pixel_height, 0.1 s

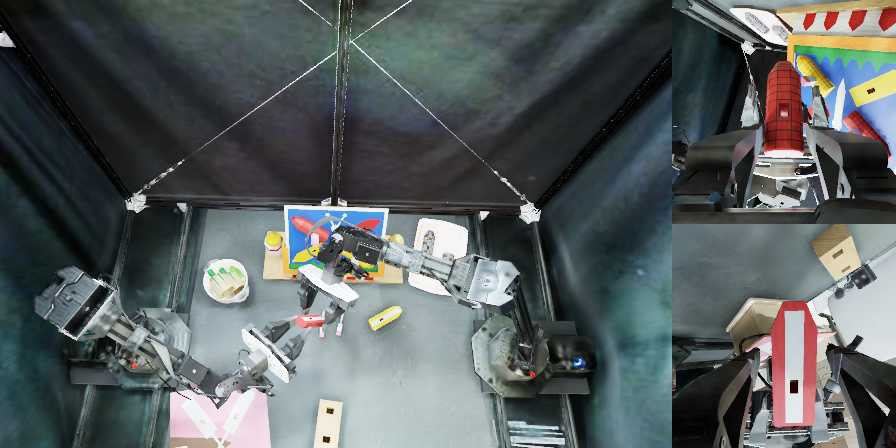R -21 1051 254, -23 73 -64, 73 -31 -61, 51. L -47 1023 239, 71 33 63, -71 31 63, 31. Camera 1244, 2 90 43, 100 -3 0

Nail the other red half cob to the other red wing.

R316318202499500500487 L302326221500500500469
